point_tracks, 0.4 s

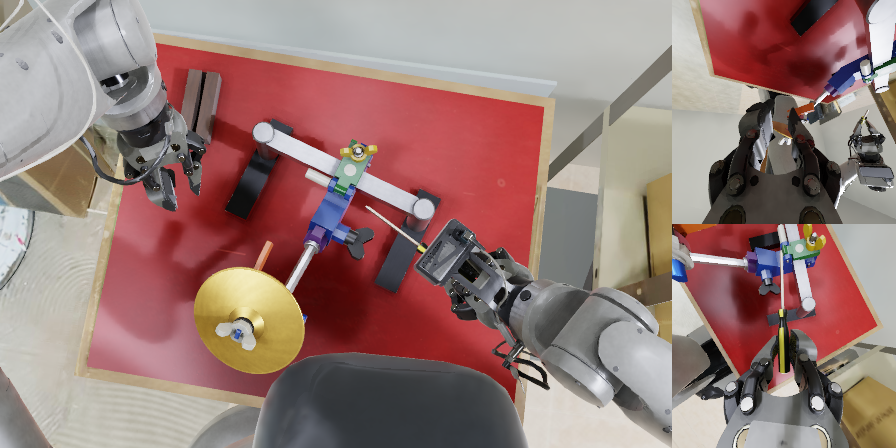R 139 52 1075, -51 -28 82, 62 -77 12, 16. L -183 -43 1069, 21 56 80, 94 -34 0, 17. Camera 1255, 0 -17 -99
0: (517.3, 301.8, 0.977)
1: (441.6, 278.8, 1.073)
2: (459.4, 255.9, 1.077)
10: (146.8, 123.6, 0.972)
11: (199.0, 183.3, 1.068)
12: (170.0, 193.9, 1.069)

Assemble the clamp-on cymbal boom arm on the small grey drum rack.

0: (516.0, 298.5, 1.004)
1: (458.2, 256.8, 1.103)
2: (471.3, 247.8, 1.105)
10: (146.9, 123.6, 0.972)
11: (198.8, 183.4, 1.068)
12: (170.4, 193.8, 1.069)
